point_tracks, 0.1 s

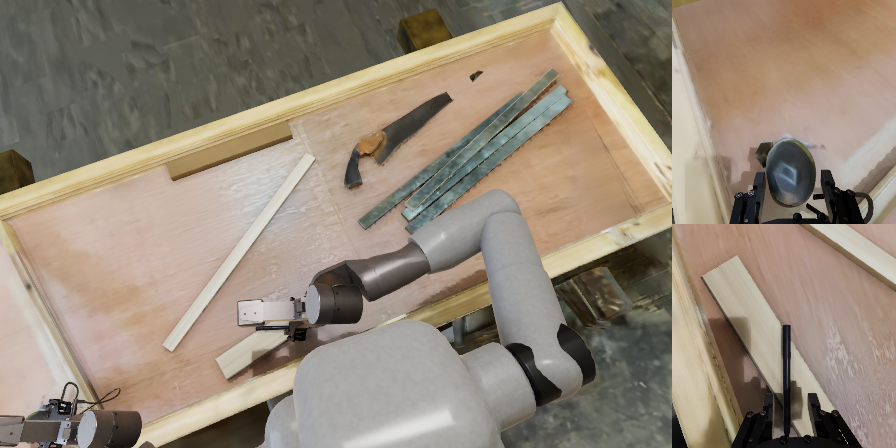R -100 213 1026, -37 32 87, -4 -94 33, 31. L -586 402 960, -78 17 60, 5 -94 33, 53. Camera 1124, 0 -33 -94
0: (307.4, 314.4, 0.921)
1: (289.5, 335.2, 1.017)
2: (289.3, 311.0, 1.034)
10: (72.3, 428.8, 0.889)
11: (49.8, 404.3, 0.972)
12: (40.6, 443.3, 0.948)

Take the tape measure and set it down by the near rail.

0: (307.3, 314.4, 0.921)
1: (289.4, 335.3, 1.017)
2: (289.3, 310.9, 1.034)
10: (71.9, 429.2, 0.887)
11: (46.1, 415.2, 0.963)
12: (42.1, 432.6, 0.952)
